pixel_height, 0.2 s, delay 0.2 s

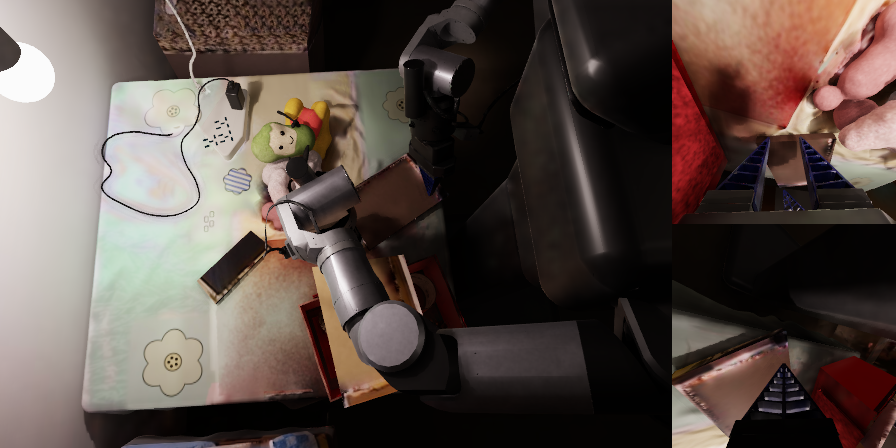R 207 914 345, 19 88 -43, 43 -47 -77, 0. L 27 921 254, 16 98 8, -45 0 89, 45. Camera 956, 0 96 28, 100 0 0

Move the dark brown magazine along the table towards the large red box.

R431176040499486501500 L351228037502491496499
